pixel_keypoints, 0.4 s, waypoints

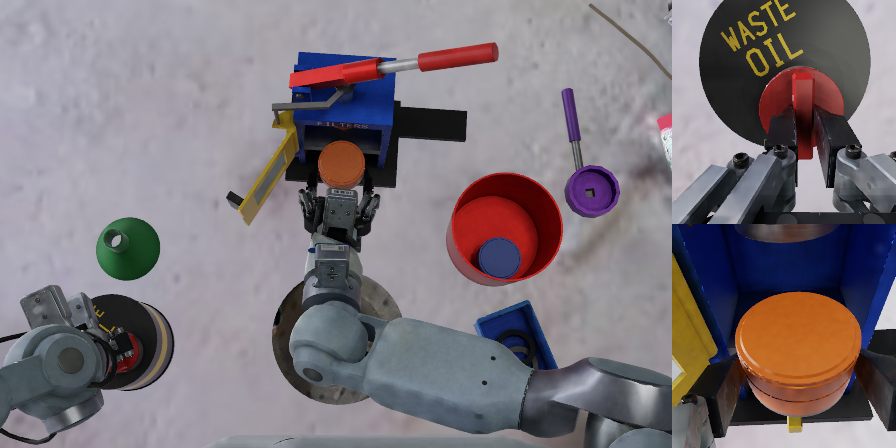R 8 -82 1216, 6 -78 63, 100 7 -1, 67. L -305 173 1149, -5 8 100, 90 -43 8, 12. Camera 1329, 0 -19 -98

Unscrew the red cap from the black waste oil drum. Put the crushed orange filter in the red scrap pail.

R501519497489420496520423497 L263694501284679500275697500
